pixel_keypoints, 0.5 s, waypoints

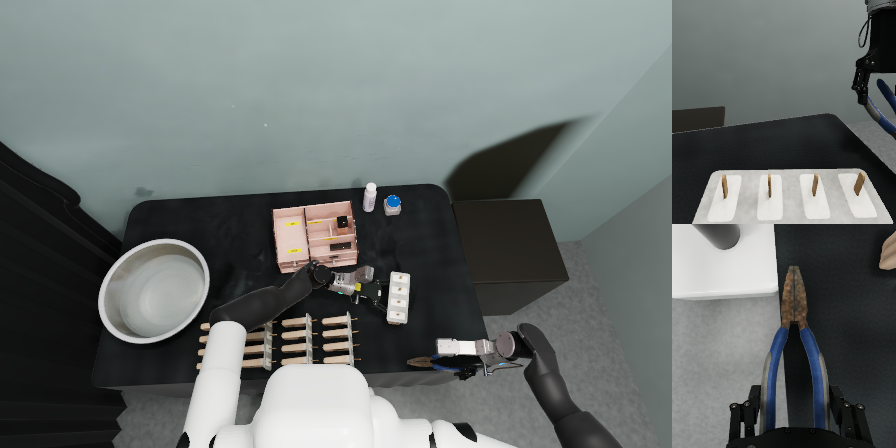R 348 395 1050, -28 45 85, 3 -88 48, 65. L 180 241 1185, 92 30 24, -16 87 -47, 72. Camera 1227, 0 -47 -88

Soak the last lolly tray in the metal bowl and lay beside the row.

R645694500621724502618684497 L524597502556629504558594500
